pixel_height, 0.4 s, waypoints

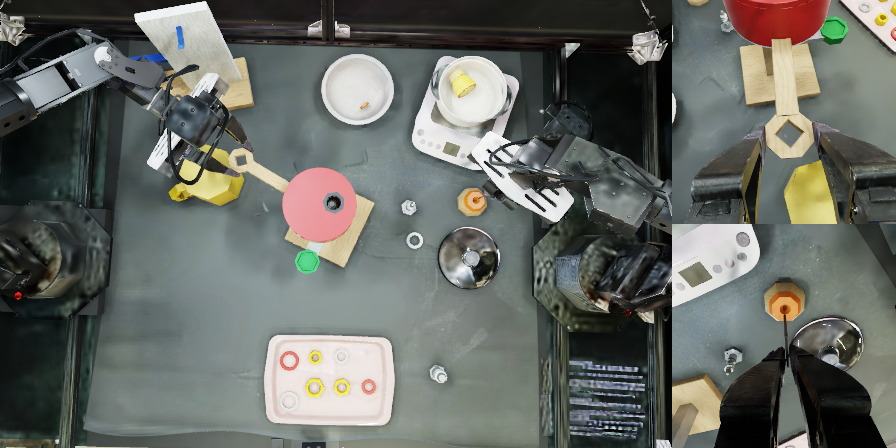R 258 739 115, 0 100 1, 75 1 -66, 2. L -137 695 156, 64 65 -41, -53 -1 -85, 36. Camera 860, 1 100 9, 100 -1 0

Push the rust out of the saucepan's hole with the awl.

R492193113500500500498 L240160165500500500464
